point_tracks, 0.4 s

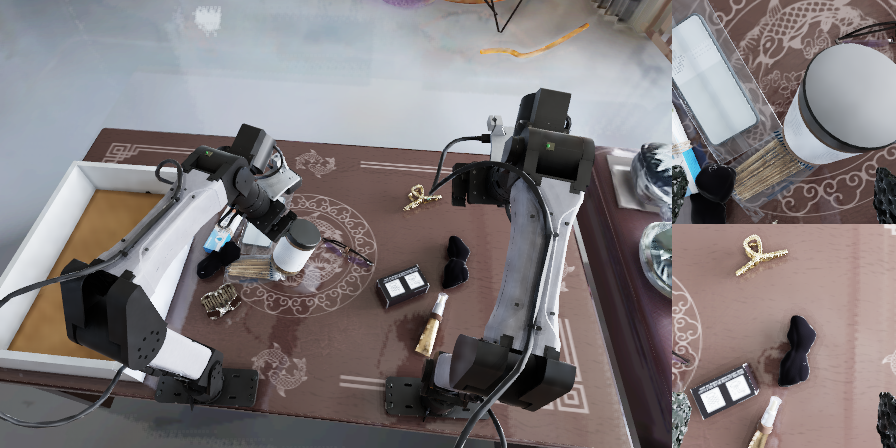R 258 -54 689, 4 8 100, 100 5 -4, 94. L -136 -13 820, 17 28 95, 76 58 -30, 93. Camera 858, -1 -55 -83
0: (512.2, 180.0, 0.569)
1: (451.3, 191.5, 0.691)
2: (517.8, 194.4, 0.686)
10: (248.9, 198.1, 0.707)
11: (290.2, 233.8, 0.803)
12: (251.6, 202.2, 0.837)

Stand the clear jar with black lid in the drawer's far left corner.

10: (261.9, 193.9, 0.713)
11: (294.9, 242.8, 0.794)
12: (268.5, 203.8, 0.845)
